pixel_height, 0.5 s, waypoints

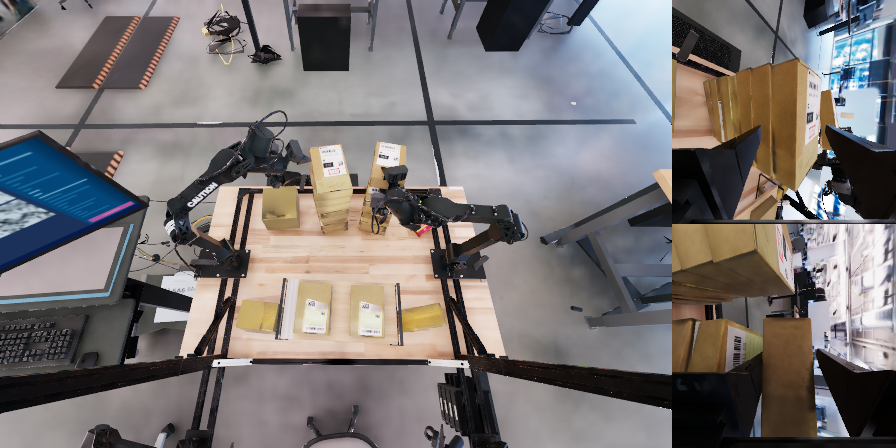R 147 664 482, -30 25 92, 4 -96 27, 54. L -114 668 527, 72 58 37, 58 -80 12, 72. Camera 1051, -1 90 43, 100 1 0

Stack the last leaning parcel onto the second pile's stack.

R382180366468501509519 L303168383500500500501
